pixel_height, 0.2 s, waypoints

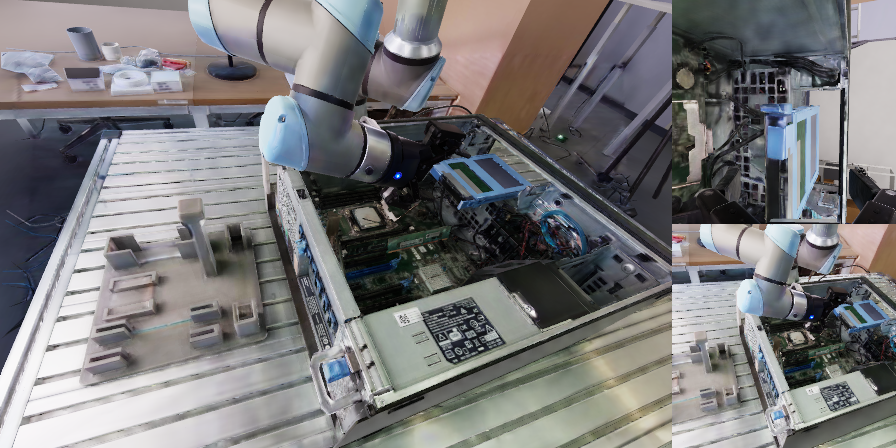R 229 279 404, 88 34 32, 32 -94 11, 88. Camera 416, 9 72 69, 99 -12 0

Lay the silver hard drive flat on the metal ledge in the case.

R447165163500500500499
